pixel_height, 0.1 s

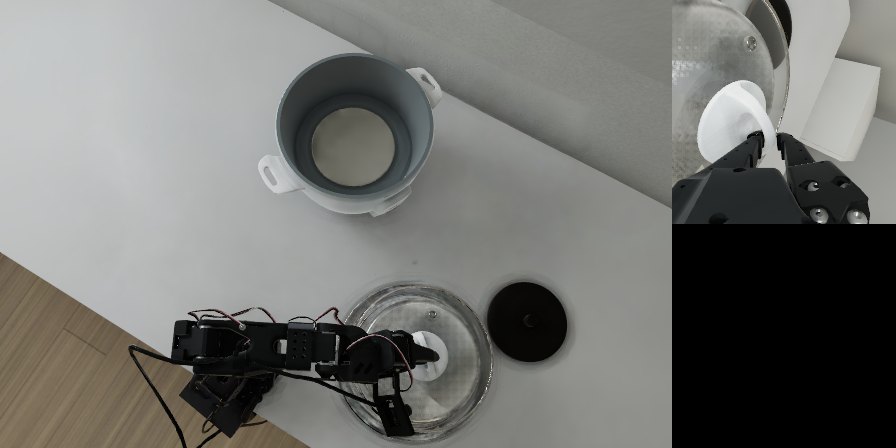R 122 734 12, 84 55 -5, 55 -82 15, 8. Camera 891, 0 97 24, 100 0 0

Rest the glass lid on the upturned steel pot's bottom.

R431356153500501499522
